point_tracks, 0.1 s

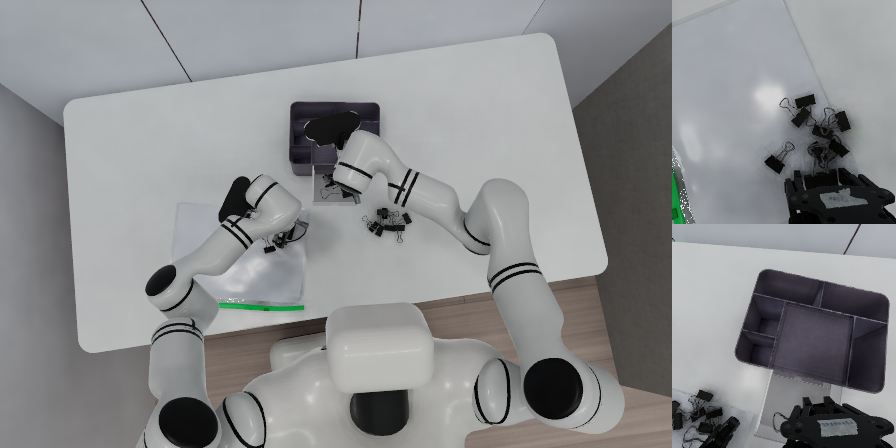R 17 -97 1118, -5 -3 100, 97 -25 4, 19. L -107 12 1182, 0 18 98, 40 -90 16, 53. Camera 1183, 0 -17 -98
0: (347.9, 174.6, 0.998)
1: (335.0, 180.6, 1.117)
2: (352.9, 176.0, 1.119)
10: (282.9, 219.6, 1.064)
11: (295.1, 215.1, 1.188)
12: (281.7, 244.1, 1.177)

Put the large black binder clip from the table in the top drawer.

0: (347.8, 176.5, 1.012)
1: (338.1, 181.5, 1.131)
2: (349.8, 178.5, 1.132)
10: (283.0, 219.5, 1.064)
11: (295.4, 214.7, 1.188)
12: (281.7, 244.5, 1.176)
